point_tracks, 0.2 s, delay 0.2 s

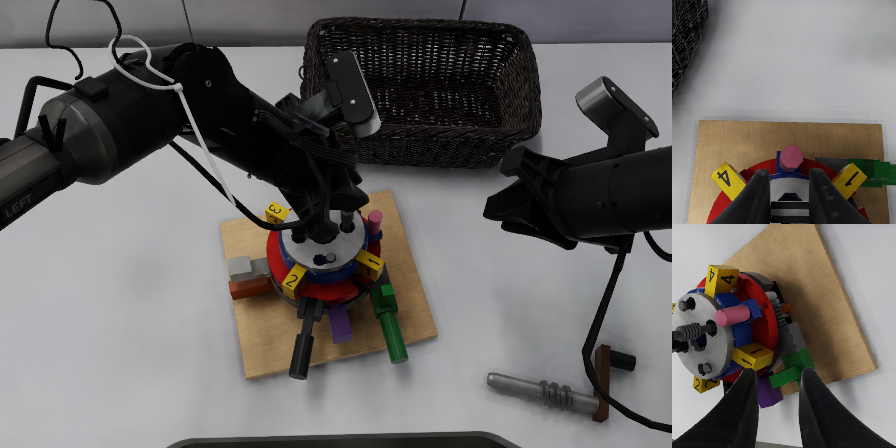R 152 -11 572, -53 10 84, 78 45 43, 19. L 15 -32 604, 58 27 77, 24 84 -48, 15. Camera 698, 1 -50 -87
0: (627.7, 193.6, 0.471)
1: (490.6, 201.9, 0.564)
2: (519.7, 222.1, 0.581)
10: (268.1, 142.7, 0.512)
11: (356.9, 204.8, 0.596)
12: (347.6, 175.0, 0.613)

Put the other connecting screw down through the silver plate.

0: (627.7, 193.6, 0.471)
1: (490.1, 201.5, 0.563)
2: (520.0, 222.4, 0.581)
10: (268.7, 150.0, 0.520)
11: (354.6, 203.4, 0.607)
12: (349.3, 186.3, 0.617)
